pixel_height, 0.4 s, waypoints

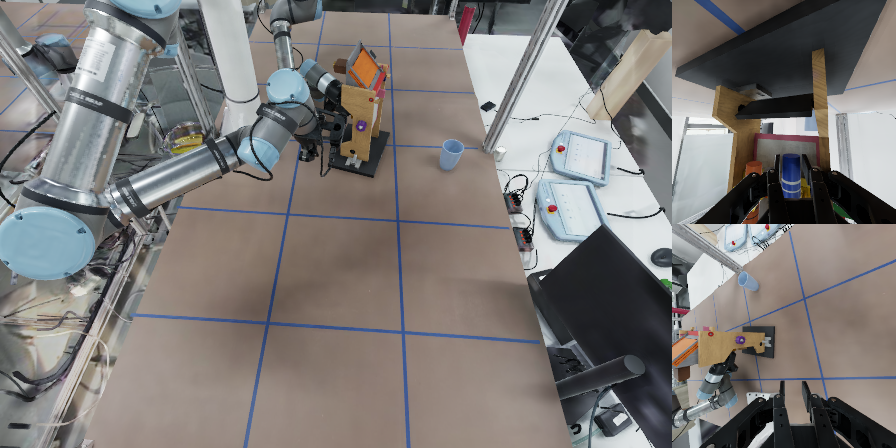R -54 664 727, 13 89 44, -25 45 -86, 29. L 106 858 1131, 71 21 -67, 68 3 73, 36. Camera 1008, 0 82 58, 100 0 0

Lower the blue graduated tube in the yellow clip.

R316148343500500500499 L341100180506477502500
